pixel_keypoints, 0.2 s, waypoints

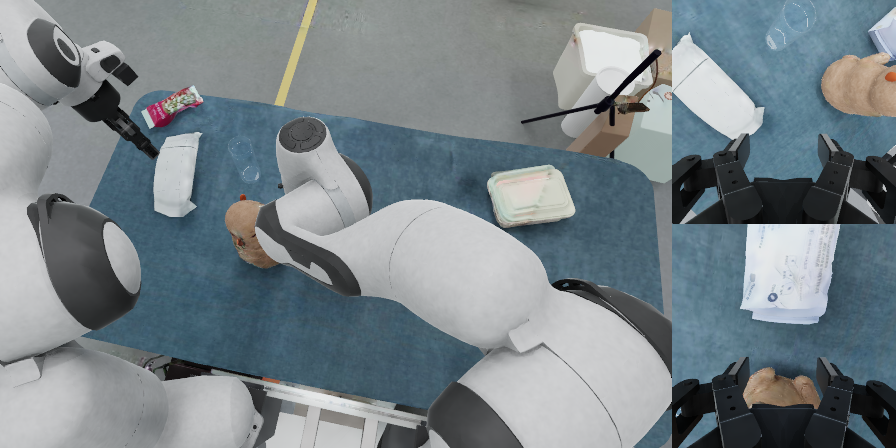R -49 -6 915, 0 37 93, 4 93 -37, 59. L -386 -159 858, 29 47 83, 69 50 -52, 62. Camera 1009, 0 -37 -93

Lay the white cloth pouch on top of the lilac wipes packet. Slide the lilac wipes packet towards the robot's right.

R474460500477473499477520501 L252312516311384512291365513
